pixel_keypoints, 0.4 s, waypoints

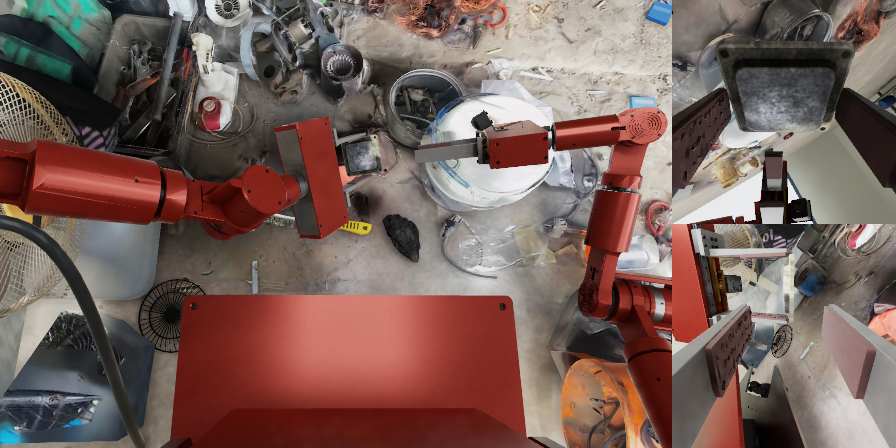R 147 -117 649, -94 7 33, 29 -34 90, 43. L 42 -114 674, 57 -35 74, -20 -94 -30, 65. Camera 943, 1 -24 -97

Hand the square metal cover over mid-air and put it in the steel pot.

R662377503584395499586386493 L485426490526382499530420482
